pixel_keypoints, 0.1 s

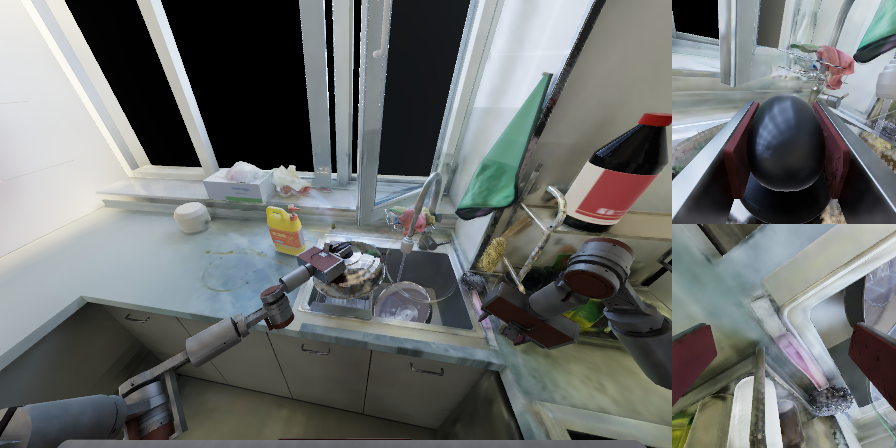R 454 291 606, 4 64 76, -75 -49 45, 84. L 30 86 792, 72 -38 58, 68 23 -69, 30. Base. Camera 912, -3 -82 -58

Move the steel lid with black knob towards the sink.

R689635499683676500643637500 L484560512511537524508535497
